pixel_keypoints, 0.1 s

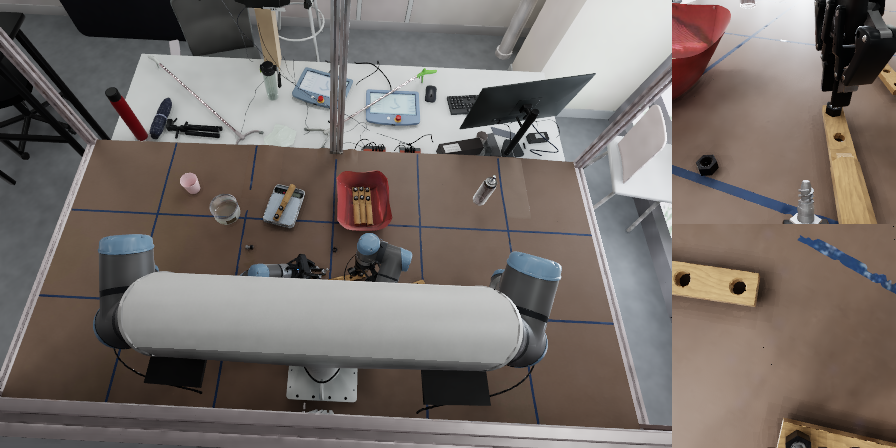R 109 199 1627, -1 42 91, -89 40 -20, 32. L -61 204 1635, 75 6 66, 28 87 -40, 21. Camera 1609, 2 -42 -91

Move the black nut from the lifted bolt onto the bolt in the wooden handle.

R525554478528561482517576477 L453562452482563448480556443
